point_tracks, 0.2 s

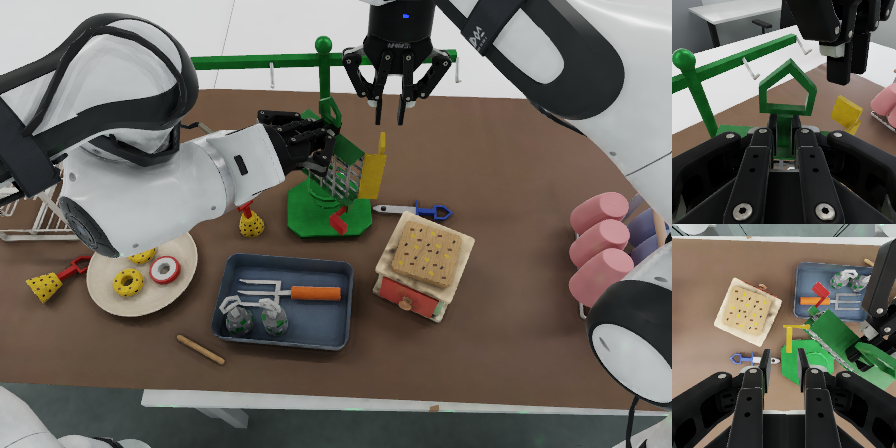R 73 -151 608, -2 69 72, -100 -3 0, 28. L -10 -137 627, 64 -41 65, 73 58 -36, 13. Camera 856, 0 -52 -85
0: (400.1, 25.6, 0.521)
1: (406.8, 114.7, 0.608)
2: (371.9, 113.8, 0.608)
10: (266.7, 153.2, 0.549)
11: (337.9, 133.1, 0.621)
12: (320.8, 121.4, 0.633)

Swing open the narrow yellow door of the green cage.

0: (398.3, 25.5, 0.520)
1: (403.7, 115.4, 0.606)
2: (368.8, 114.0, 0.606)
10: (266.5, 153.0, 0.549)
11: (334.5, 130.7, 0.623)
12: (324.0, 123.5, 0.631)
